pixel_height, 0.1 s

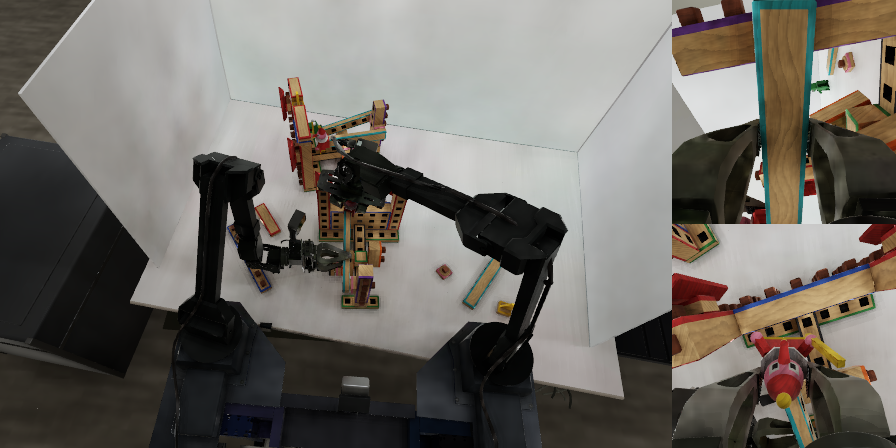R 39 805 512, -1 99 17, 95 7 -32, 33. L 31 857 402, 100 2 -1, -1 98 18, 31. Camera 996, 1 87 50, 100 -1 0

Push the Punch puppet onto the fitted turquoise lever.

R346204205503498503467 L346258144500501499469
